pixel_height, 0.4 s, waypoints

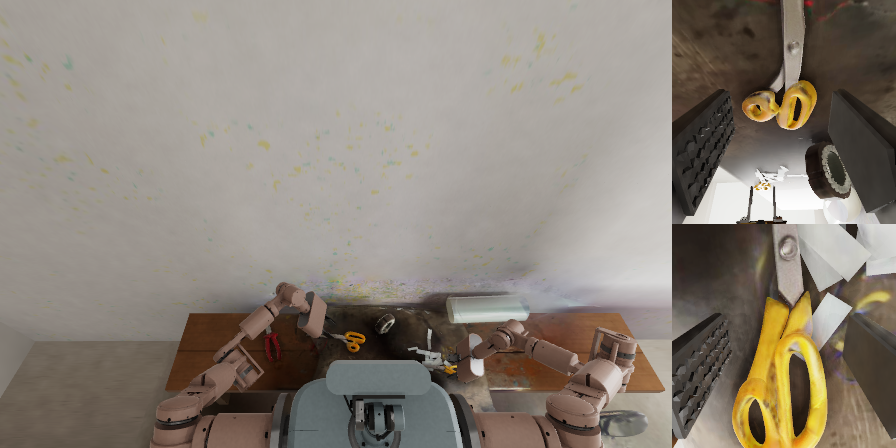R 422 1382 443, -25 97 5, 22 1 97, 61. L -57 1317 581, 49 87 -8, 15 0 99, 51. Camera 1408, -2 75 66, 100 3 0

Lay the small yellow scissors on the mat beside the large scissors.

R451369021500500500501 L331330090500499500501
